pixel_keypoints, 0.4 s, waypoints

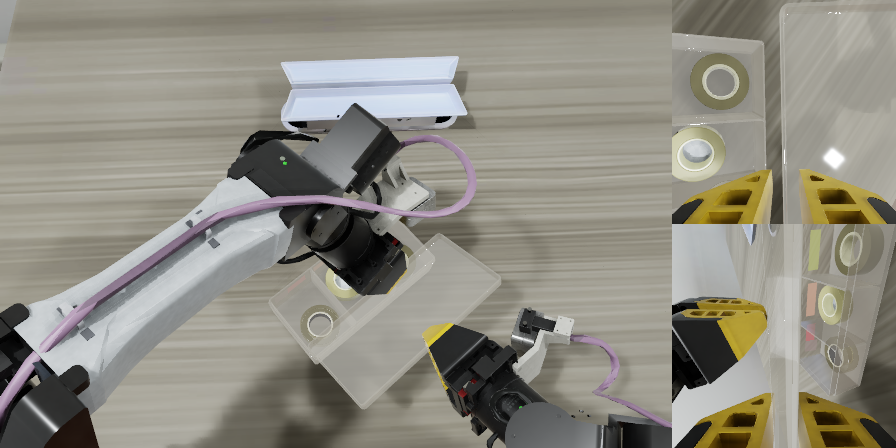R 106 125 613, -58 -49 65, 28 63 73, 11. L 54 53 657, 47 39 79, 61 50 -61, 13. Camera 766, 0 -39 -92

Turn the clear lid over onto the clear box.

R686791495596665501598678488 L445475433512533458496510451
